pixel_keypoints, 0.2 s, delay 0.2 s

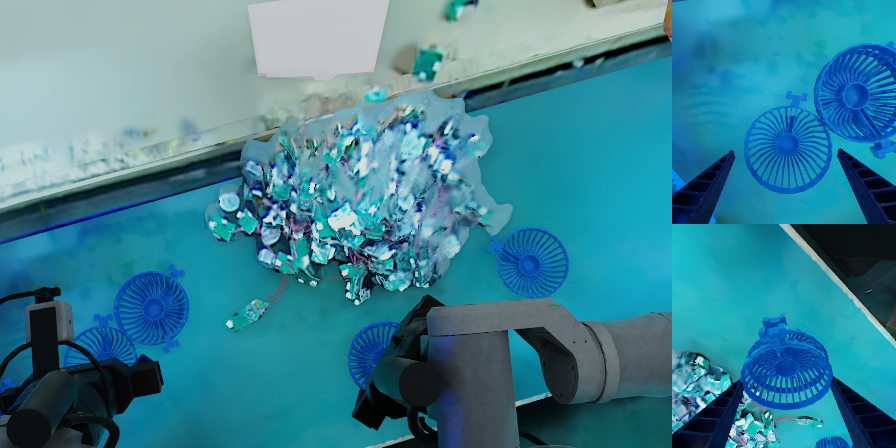R 58 155 959, -12 14 98, -53 83 -18, 85. L -277 166 971, -7 -19 98, 98 -18 4, 103. Camera 1024, 0 -20 -98

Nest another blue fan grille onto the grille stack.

R571705504576634505521770502 L241771507304698505226720507
